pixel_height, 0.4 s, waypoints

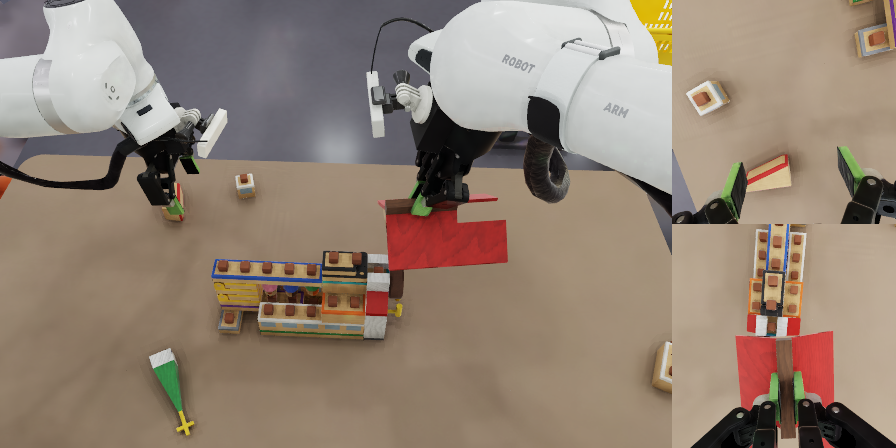R 109 535 463, -26 97 -2, -7 0 100, 15. L -250 687 618, 20 98 -3, -13 0 -99, 84. Camera 778, 0 78 62, 100 0 0

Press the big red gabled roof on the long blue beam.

R299225211502511500486 L159184062499502494499
